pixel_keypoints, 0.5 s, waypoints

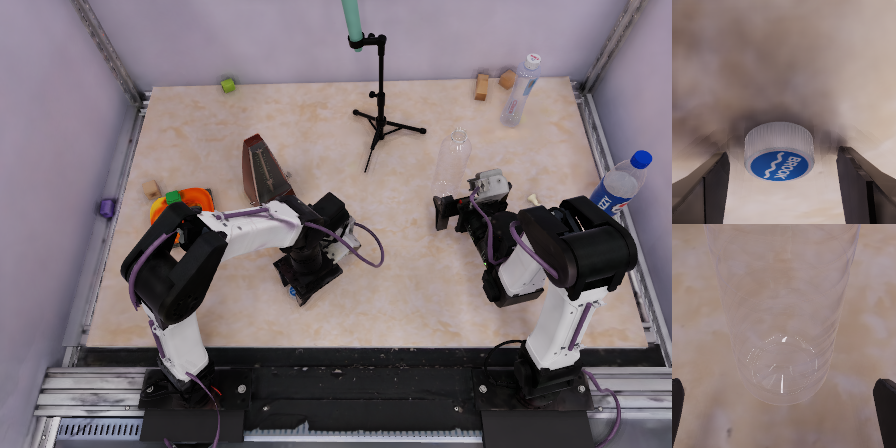R 257 -62 1022, -24 -79 56, 97 -23 8, 87. L -79 136 1001, 5 51 86, 60 67 -43, 49. Camera 952, -4 -48 -87

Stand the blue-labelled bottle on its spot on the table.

R683549454633487470686475469 L451548463470609466448568469
